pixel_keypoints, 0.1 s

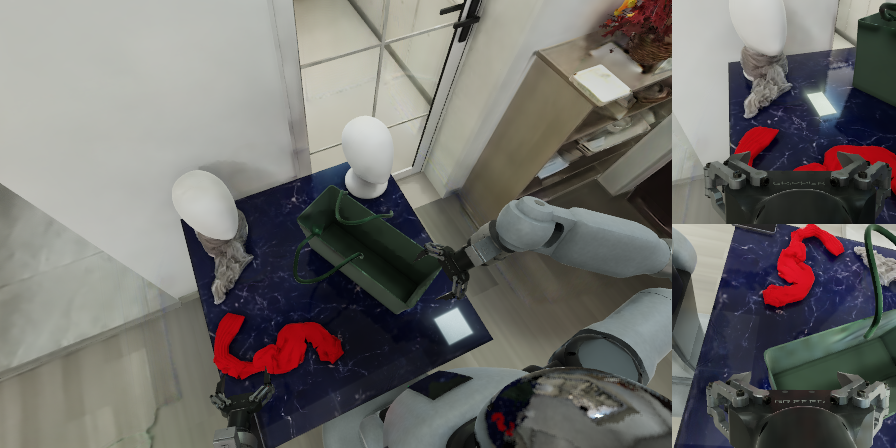R 222 143 864, -47 48 75, -48 -84 24, 102. L -230 371 874, -14 -44 89, 99 -14 9, 102. Camera 1109, 0 -46 -89

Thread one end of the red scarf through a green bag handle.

R608565493591623499560564487
